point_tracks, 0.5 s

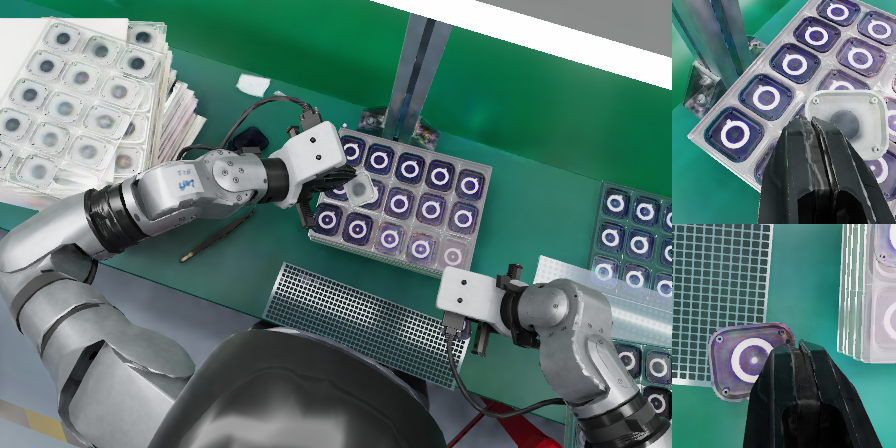R 158 105 655, -40 11 91, 26 -94 22, 1. L 15 -62 634, 78 -12 62, 31 92 -22, 1. Camera 720, 0 -22 -98
0: (528.7, 310.6, 0.545)
1: (457.6, 314.0, 0.653)
2: (461.0, 298.1, 0.657)
10: (264.6, 180.9, 0.560)
11: (351.1, 182.0, 0.632)
12: (345.7, 166.7, 0.636)

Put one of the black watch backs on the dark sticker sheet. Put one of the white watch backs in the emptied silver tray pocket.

0: (528.6, 316.8, 0.544)
1: (456.5, 318.0, 0.651)
2: (459.8, 302.7, 0.655)
10: (294.8, 184.4, 0.568)
11: (375.4, 193.3, 0.641)
12: (371.7, 178.3, 0.645)
